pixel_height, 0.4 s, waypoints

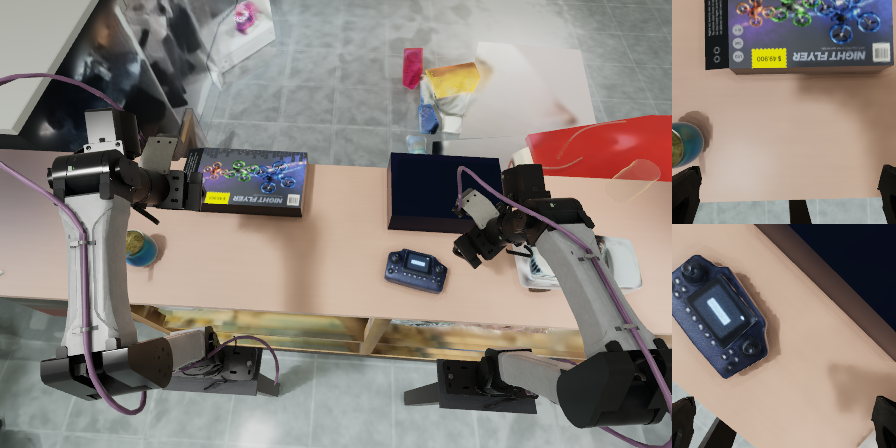R 301 723 338, -18 94 29, 77 -4 63, 90. L -300 602 377, 5 89 46, 100 -2 -7, 90. Camera 909, 1 89 46, 100 -1 0

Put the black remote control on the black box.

R431252114495441502500
